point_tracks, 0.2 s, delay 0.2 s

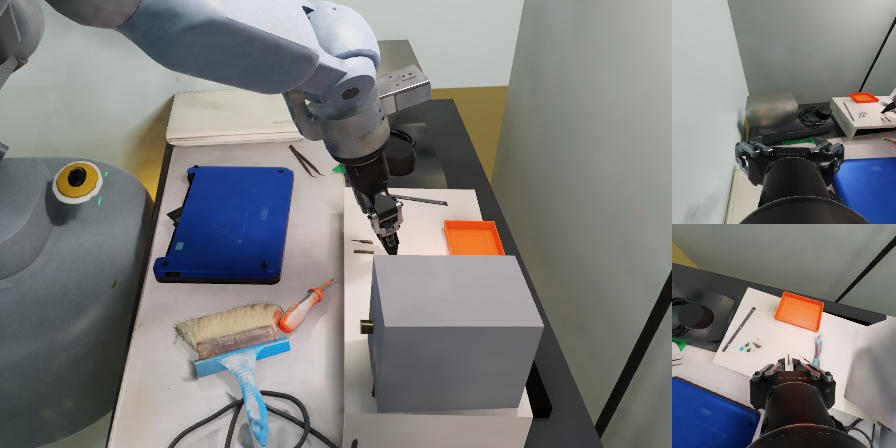R 71 33 850, 25 69 68, 33 60 -73, 16. L -87 -289 1111, 81 49 32, -9 64 -76, 103. Camera 656, 0 -77 -64
0: (370.8, 181.9, 0.768)
1: (385.4, 240.6, 0.863)
2: (396.0, 257.8, 0.837)
10: (224.5, 13.4, 1.073)
11: (279.7, 71.5, 1.064)
12: (290.4, 39.7, 1.158)

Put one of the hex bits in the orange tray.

0: (370.9, 187.1, 0.773)
1: (385.5, 245.0, 0.868)
2: (395.9, 262.1, 0.842)
